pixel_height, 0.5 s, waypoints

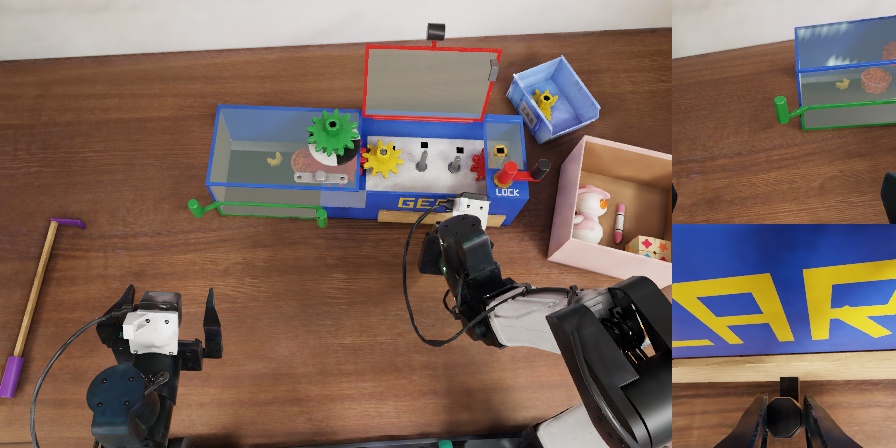R 161 854 329, -9 67 74, 98 18 -4, 19. L -227 715 185, -2 29 96, 99 13 -2, 99. Camera 885, -1 93 37, 100 1 0

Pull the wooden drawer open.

R446271026498503499493 L171296170500500500500
